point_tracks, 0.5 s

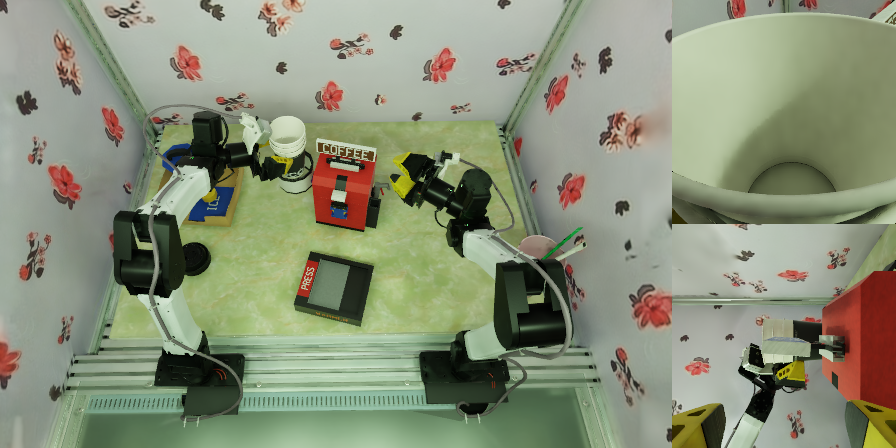R 136 -124 896, -80 -52 29, 1 47 88, 60. L -127 -179 958, 89 -19 42, 39 80 -46, 76. Camera 985, -1 -49 -87
0: (442.7, 195.9, 0.861)
1: (398.3, 158.5, 0.861)
2: (393.9, 179.6, 0.931)
10: (234.4, 155.9, 0.908)
11: (290.3, 164.5, 0.936)
12: (277.4, 136.3, 0.980)

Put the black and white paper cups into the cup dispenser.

0: (442.7, 195.9, 0.861)
1: (398.3, 158.4, 0.860)
2: (393.9, 179.5, 0.931)
10: (237.6, 162.7, 0.929)
11: (292.0, 170.7, 0.959)
12: (279.5, 143.1, 1.001)
